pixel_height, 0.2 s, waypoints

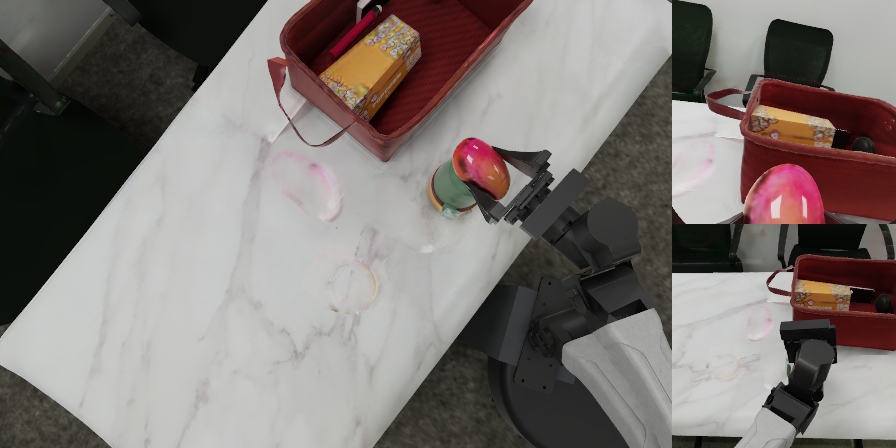R 214 756 161, -72 17 68, 65 -18 74, 57. Camera 944, 0 99 10, 100 0 0

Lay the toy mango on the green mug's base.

R479169180500500500460
